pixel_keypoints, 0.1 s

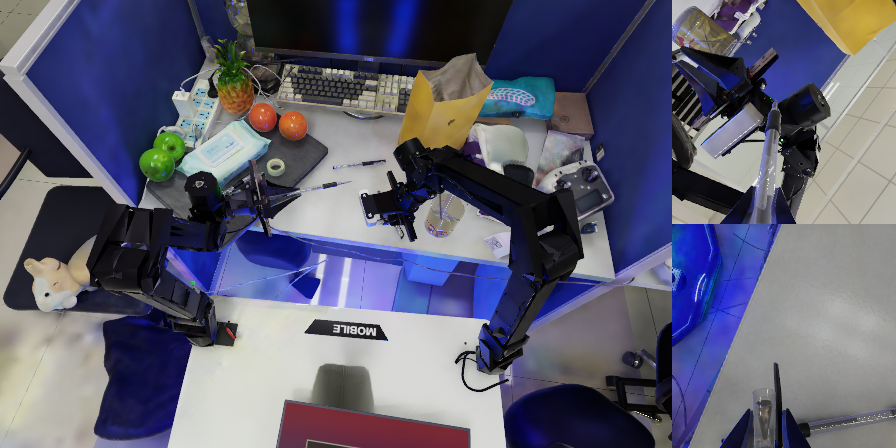R 118 -11 943, -37 41 83, -26 -91 34, 14. L -88 -66 848, 97 -21 13, -15 -92 -37, 8. Camera 894, 1 -47 -88

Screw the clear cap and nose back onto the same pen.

R580456455551488470548476461 L403471500458448502460460498
